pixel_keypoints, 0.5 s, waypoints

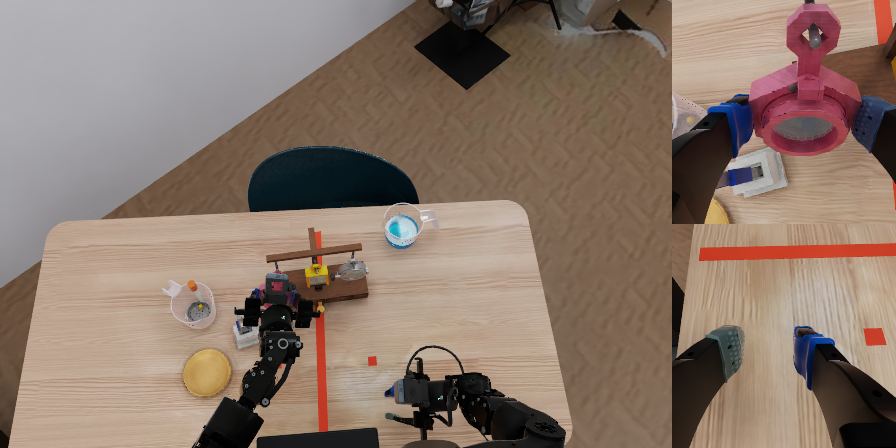R 109 360 1189, -78 27 56, 1 -90 44, 34. L -126 146 1229, -18 -38 91, 97 7 22, 64. Camera 1299, -1 -44 -90

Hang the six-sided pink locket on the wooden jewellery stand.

R607759501555792499554746501 L447659523449599508429598514
